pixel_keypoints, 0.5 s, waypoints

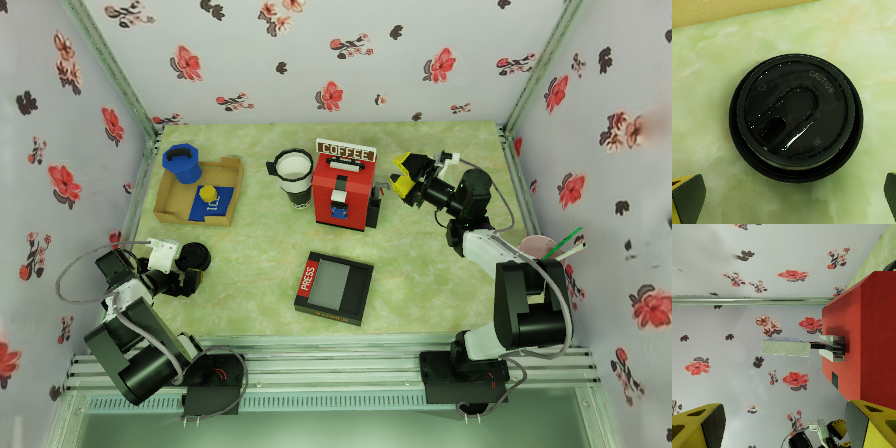R 136 -124 896, -80 -52 29, 1 47 88, 60. L -400 116 1012, 17 -18 97, 97 21 -13, 93. Camera 985, -1 -49 -87

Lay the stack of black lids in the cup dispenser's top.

R606458500562402496557435503 L321588516370573513328557514
